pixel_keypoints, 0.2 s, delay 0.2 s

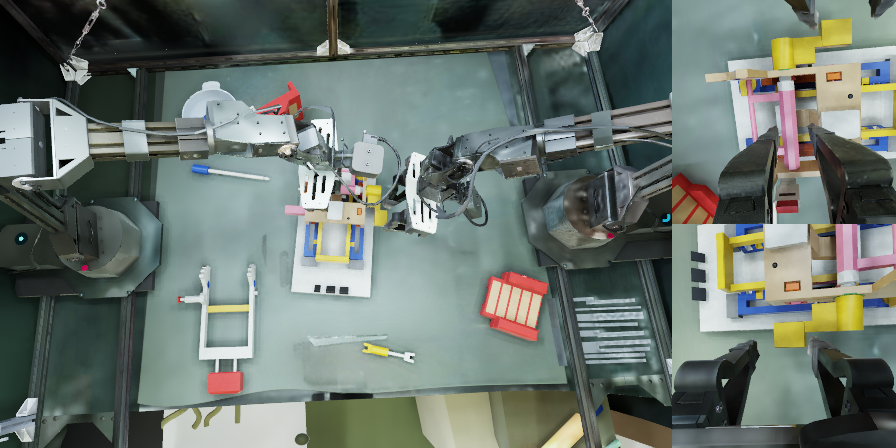R 98 -15 800, -39 41 83, 10 -87 48, 41. L 2 -76 788, 35 21 91, -9 98 -19, 24. Camera 861, -1 -26 -97

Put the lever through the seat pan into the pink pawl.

R597441506562511506563464508 L475406500500458499502420501
